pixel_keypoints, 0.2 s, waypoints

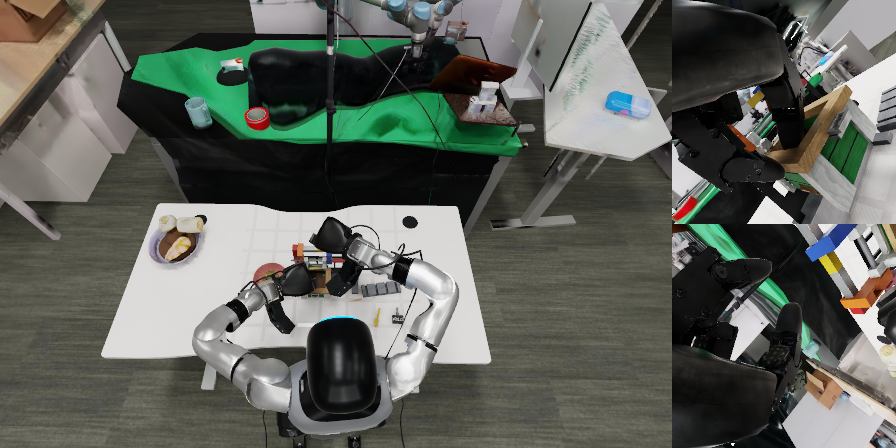R -14 52 974, 3 9 100, -97 -26 5, 32, tips -9 67 128, 0 108 126, -44 50 62. L -101 175 1073, -1 6 100, -100 3 -1, 14, tips -14 -77 124, -12 -100 123, -52 -47 58. Camera 1138, -1 -57 -82

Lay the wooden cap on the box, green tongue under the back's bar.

R493526500505533500485524500t500501500i500499500 L462590502463584502469584502i500500500
